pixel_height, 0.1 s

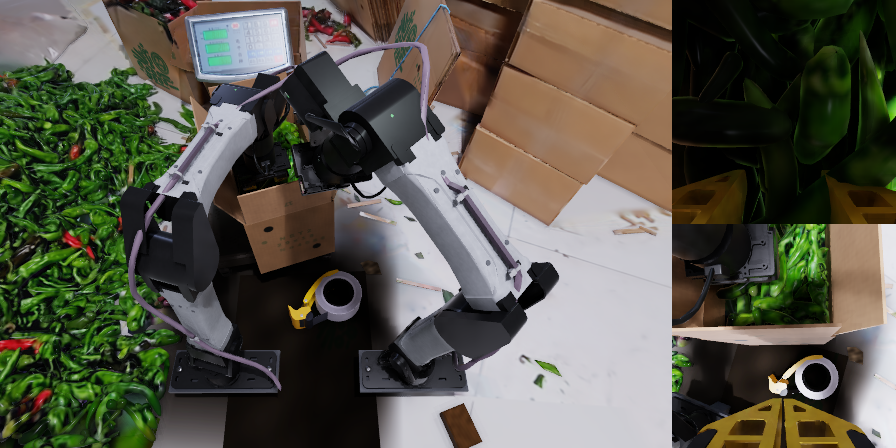R -28 481 400, -28 85 45, 94 13 33, 0. L -150 650 528, -9 97 21, 94 1 34, 36. Camera 934, 0 84 54, 100 0 0

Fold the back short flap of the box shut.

L264179288501501501499
